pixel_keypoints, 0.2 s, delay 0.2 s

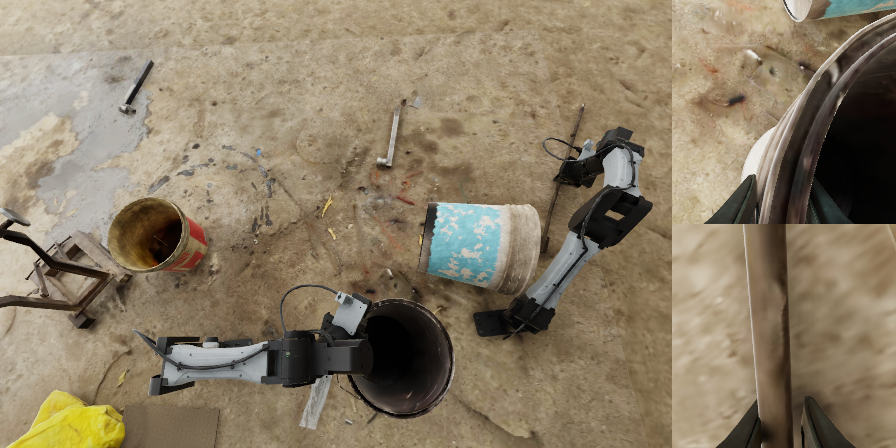R 767 -152 1048, -1 14 99, 87 50 -6, 19. L 55 227 716, 51 -13 85, 83 35 -44, 23. Camera 1005, -8 -35 -93

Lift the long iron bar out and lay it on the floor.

R749417499716432499724438500 L493682514524658521507641519
